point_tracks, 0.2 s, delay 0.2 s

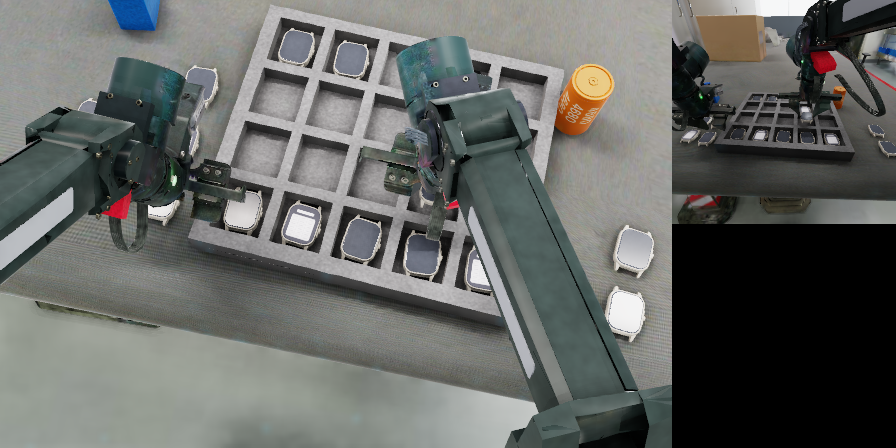R 112 -43 811, 7 9 99, -97 -23 9, 38. L -167 -38 819, 9 6 99, -97 -22 10, 50. Camera 803, 0 -35 -94
0: (448.6, 165.2, 0.691)
1: (466.4, 190.3, 0.808)
2: (413.5, 177.9, 0.813)
10: (146.3, 175.6, 0.700)
11: (152.8, 182.2, 0.822)
12: (214.2, 196.2, 0.816)

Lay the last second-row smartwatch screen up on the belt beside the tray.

0: (476.8, 179.6, 0.672)
1: (486.6, 203.0, 0.789)
2: (440.3, 192.2, 0.793)
10: (148.5, 176.9, 0.702)
11: (155.1, 183.6, 0.825)
12: (216.7, 197.5, 0.818)
